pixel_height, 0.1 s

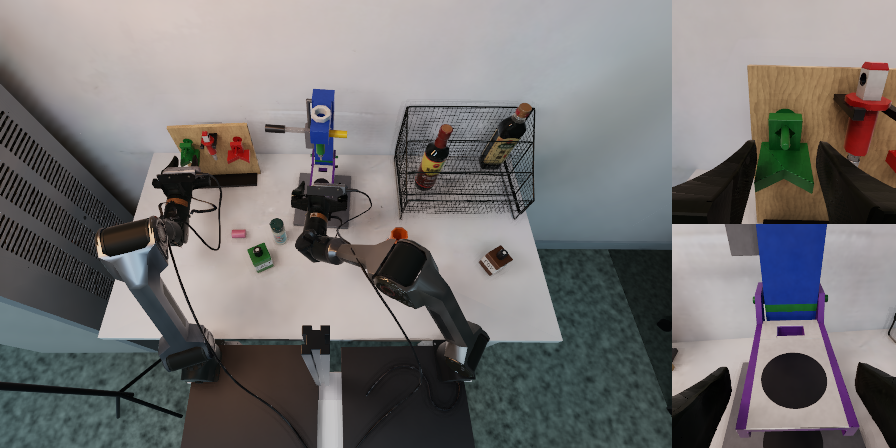R -25 832 540, 7 34 94, 100 -1 -7, 94. L -391 795 595, -6 3 100, 100 1 6, 43. Camera 965, 2 89 46, 100 -2 0

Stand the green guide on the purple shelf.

R321187132500500500501 L185158171501500500499
